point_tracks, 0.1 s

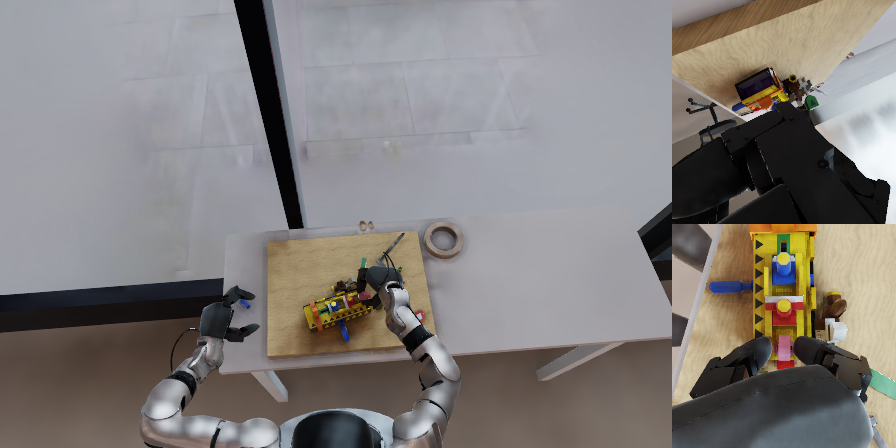R 72 183 1148, -43 58 69, -31 -82 49, 20, tips -11 62 126, -11 91 123, -47 34 57. L -196 205 1061, 88 -8 47, -13 -99 9, 54, tips 30 45 122, 32 108 127, 51 33 44. Camera 1173, -2 -49 -87
0: (388.1, 272.1, 1.065)
1: (366.8, 302.9, 1.138)
2: (361.4, 288.8, 1.158)
3: (-0.011, 0.062, 0.126)
4: (-0.011, 0.091, 0.123)
5: (-0.047, 0.034, 0.057)
10: (200.7, 319.9, 1.004)
11: (250.9, 295.2, 1.064)
12: (254.5, 326.9, 1.057)
13: (0.030, 0.045, 0.122)
14: (0.032, 0.108, 0.127)
15: (0.051, 0.033, 0.044)

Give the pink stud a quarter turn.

0: (388.3, 271.5, 1.063)
1: (367.3, 303.4, 1.136)
2: (360.9, 286.9, 1.158)
3: (-0.011, 0.063, 0.126)
4: (-0.011, 0.090, 0.123)
10: (200.8, 320.0, 1.004)
11: (250.8, 294.0, 1.064)
12: (254.8, 328.3, 1.057)
